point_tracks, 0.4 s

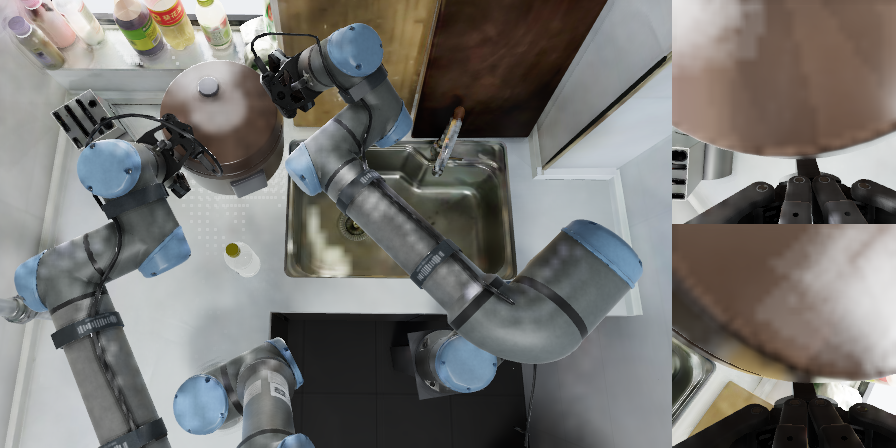R -121 -275 985, -51 -5 86, -53 -77 -36, 0. L -314 -109 936, -5 -12 99, 65 75 13, 0. Camera 1256, 0 -25 -97
0: (303.2, 75.6, 0.882)
1: (279.4, 92.7, 0.988)
2: (273.7, 84.1, 0.981)
10: (153.1, 167.9, 0.817)
11: (176.8, 171.5, 0.937)
12: (169.6, 163.4, 0.935)

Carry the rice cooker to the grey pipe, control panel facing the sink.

0: (288.7, 79.0, 0.892)
1: (265.1, 97.4, 0.997)
2: (258.9, 89.1, 0.989)
10: (148.2, 176.9, 0.823)
11: (171.2, 178.5, 0.943)
12: (163.5, 171.0, 0.940)
